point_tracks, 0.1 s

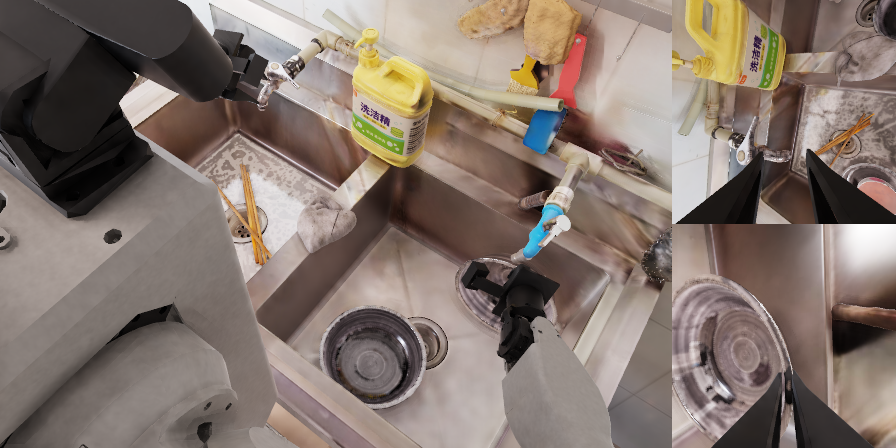R 335 87 953, 26 -43 87, 35 -80 -50, 9. L -131 -223 870, 57 23 79, -39 92 1, 38. Camera 1041, 0 -56 -83
0: (525.7, 310.2, 0.849)
1: (518.3, 278.5, 0.961)
2: (526.7, 266.3, 0.946)
10: (199.8, 52.5, 0.775)
11: (249.4, 104.5, 0.870)
12: (263.1, 71.6, 0.870)

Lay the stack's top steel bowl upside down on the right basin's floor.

0: (528.7, 313.4, 0.854)
1: (522.9, 279.3, 0.962)
2: (529.0, 270.6, 0.952)
10: (199.8, 52.6, 0.775)
11: (249.2, 105.0, 0.870)
12: (263.3, 71.1, 0.870)
